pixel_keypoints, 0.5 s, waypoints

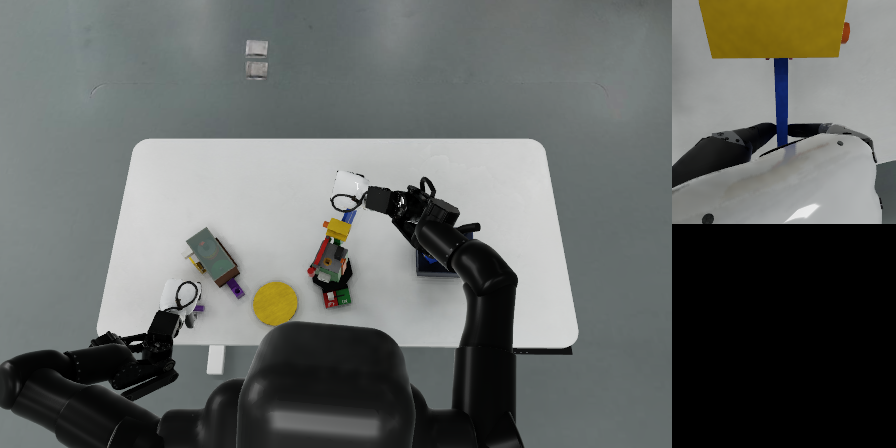R 40 -54 1211, 9 22 97, -92 -35 16, 7, tips -20 121 199, -21 156 219, -32 110 174, -53 115 167, -72 125 156. L -344 205 1212, 17 42 89, 6 -91 41, 33, tips 30 110 190, 33 180 200, 39 126 149, 60 131 142, 82 135 135. Camera 1221, -2 -40 -92

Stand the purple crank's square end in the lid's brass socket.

R513447500520469501512466500t500499500i500501500m500500500r500500500 L341604509365612507361639509t500500500i500500500
